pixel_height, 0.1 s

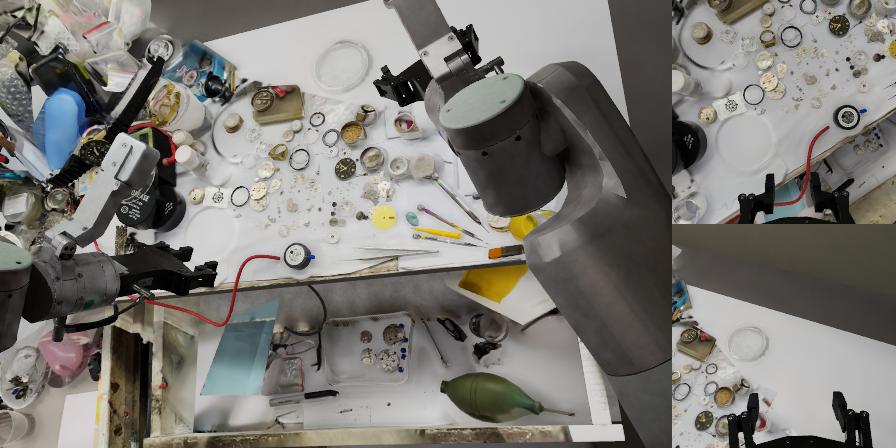R -117 553 369, -34 59 73, 92 2 40, 70. L -419 614 193, 17 92 34, 86 3 -51, 35. Camera 702, -34 89 32, 93 36 0

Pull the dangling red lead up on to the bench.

L200264086497504501499
